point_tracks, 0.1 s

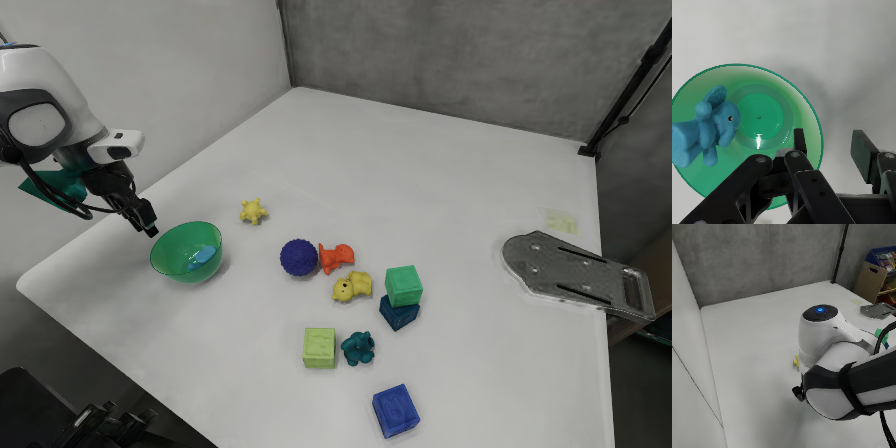R -407 10 639, 9 72 68, -87 -28 42, 39. Camera 584, -4 -68 -73
0: (111.6, 182.5, 0.558)
1: (154.1, 232.5, 0.627)
2: (137.4, 224.7, 0.652)

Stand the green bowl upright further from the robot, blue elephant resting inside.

0: (128.7, 195.1, 0.600)
1: (171.6, 239.9, 0.663)
2: (156.2, 235.2, 0.691)
